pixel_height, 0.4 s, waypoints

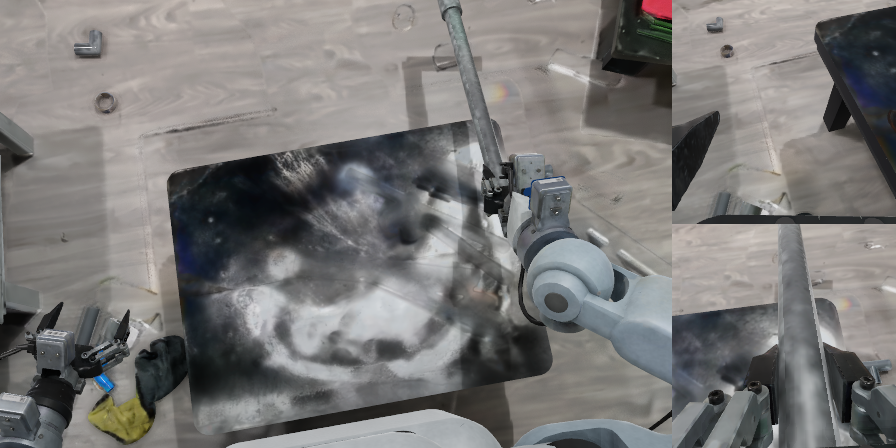R 245 970 311, -9 72 69, 99 2 11, 28. L -363 995 100, 10 56 82, 99 -1 -11, 101. Camera 1381, 0 97 22, 100 0 0

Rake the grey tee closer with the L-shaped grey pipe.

R423139409498500498472
